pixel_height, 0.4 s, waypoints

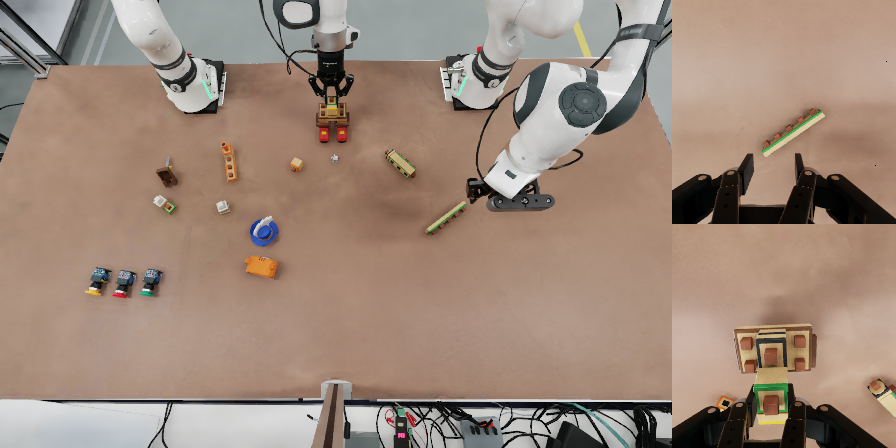R -31 787 691, -1 97 -26, 100 1 -2, 32. L 361 725 323, -1 100 0, -100 -1 -2, 46. Camera 928, -2 94 33, 100 2 0

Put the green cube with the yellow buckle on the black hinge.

R332105136500500500513 L482199203500500500499
